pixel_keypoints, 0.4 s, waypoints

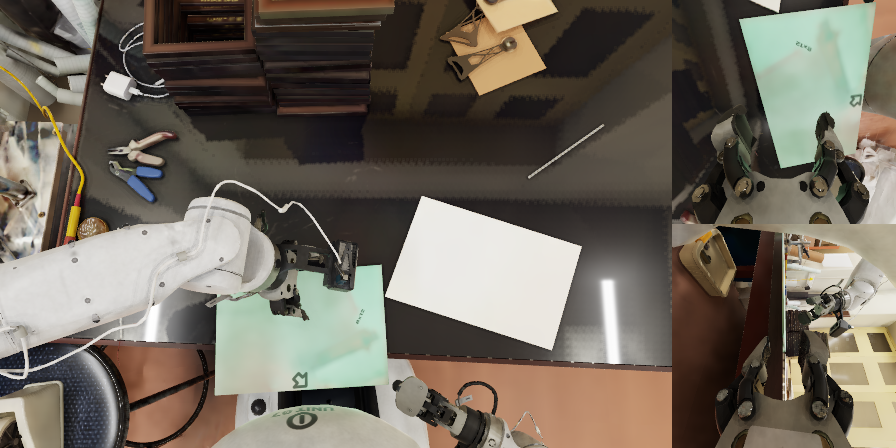R 111 286 730, -88 -46 9, 0 -19 -98, 40. L -50 103 697, 38 31 87, -9 95 -30, 85. Camera 775, 0 -19 -98

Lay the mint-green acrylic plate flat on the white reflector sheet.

R611782505548726508552736502 L432569498466637500472549497
